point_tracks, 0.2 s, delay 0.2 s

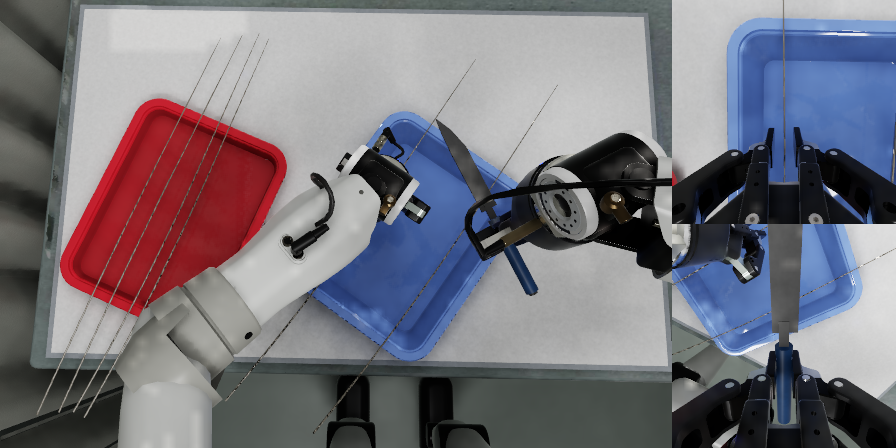R 188 9 601, -6 19 98, 88 -45 14, 15. L 74 -53 783, 16 -7 99, 82 56 -9, 22. Camera 837, -1 -15 -99
0: (552.6, 209.5, 0.483)
1: (490.1, 239.6, 0.598)
2: (516.6, 225.3, 0.603)
10: (380.9, 187.8, 0.665)
11: (398.8, 195.8, 0.781)
12: (374.9, 179.8, 0.785)

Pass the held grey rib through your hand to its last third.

0: (552.6, 209.4, 0.483)
1: (495.9, 236.3, 0.599)
2: (510.9, 228.2, 0.602)
10: (388.1, 179.1, 0.668)
11: (404.1, 189.8, 0.785)
12: (380.0, 173.8, 0.789)
